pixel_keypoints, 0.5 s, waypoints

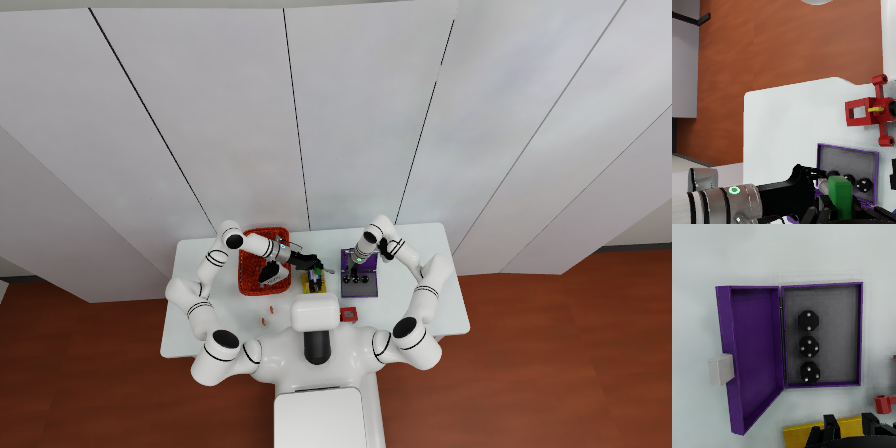R 48 181 1360, -23 50 84, 3 86 -51, 26. L -60 145 1205, 71 35 61, -70 40 59, 15. Camera 1420, 0 -50 -87

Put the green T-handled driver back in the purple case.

R531542390505551378506570376 L454549500480566496485563504
